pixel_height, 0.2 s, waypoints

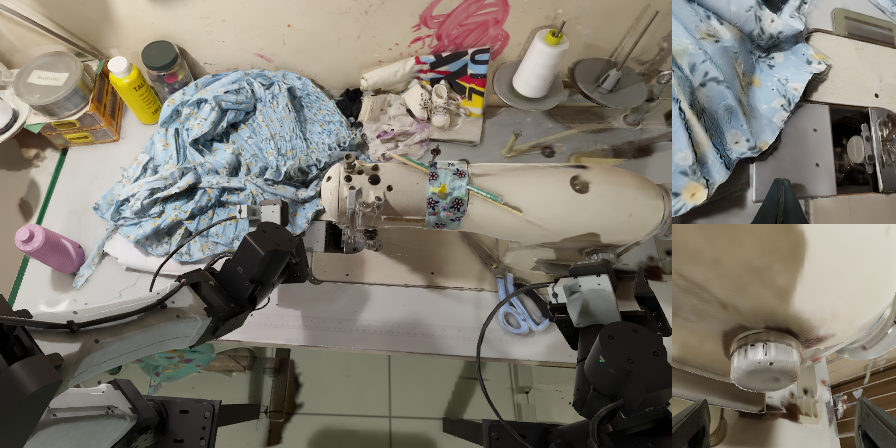R 354 580 148, 42 34 84, 70 -71 -7, 72. L -95 692 247, 29 72 63, 94 -33 -6, 0. Camera 723, -3 92 38, 100 3 0

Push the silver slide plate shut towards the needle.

R601273134500494500499 L297246021501500499500
